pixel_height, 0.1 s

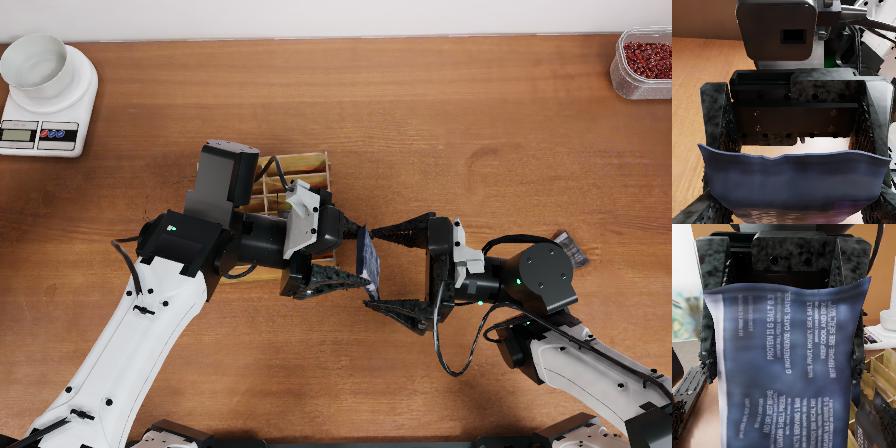R 37 663 207, -99 -6 10, 9 11 99, 86. L 21 638 211, 96 27 -9, -7 -10 -99, 52. Camera 901, -2 93 37, 100 2 0

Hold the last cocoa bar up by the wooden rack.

R398270238501500500501 L352255275498497500489
